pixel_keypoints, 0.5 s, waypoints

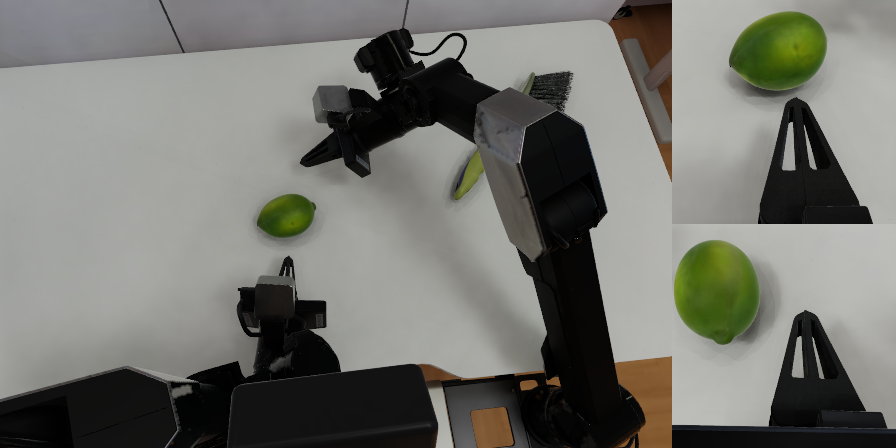R -40 -95 682, -84 37 40, -20 -89 40, 0. L -65 58 633, 2 -80 60, 100 1 -1, 0. Camera 673, 0 -34 -94

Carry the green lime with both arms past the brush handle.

R518381528453440527450423526 L446670550460552543447552543
